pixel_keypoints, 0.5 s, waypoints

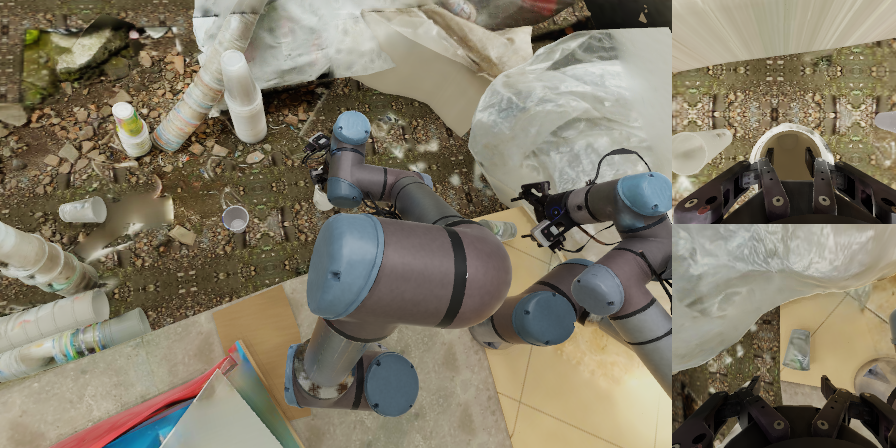R 459 -15 917, -27 12 96, 24 97 -6, 88. L -15 -116 1055, -16 27 95, -97 14 -21, 49. Camera 1125, 16 -28 -95

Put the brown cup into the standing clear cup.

R722480500676463500687520500 L502416504486443505503440502
